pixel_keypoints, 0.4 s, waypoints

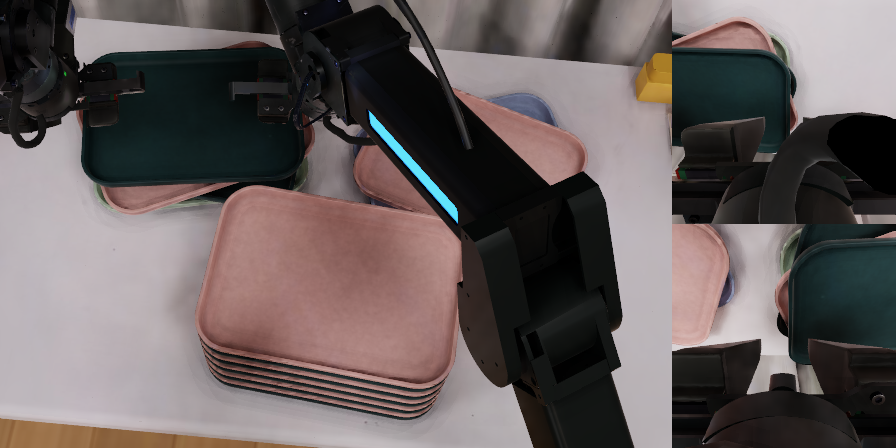R -25 -125 942, -13 0 99, -99 0 -13, 39. L -264 -110 934, 2 14 99, -100 9 1, 39. Camera 898, 3 -44 -90

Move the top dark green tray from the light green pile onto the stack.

R478293536494321532435320531 L203286529216335526275326525
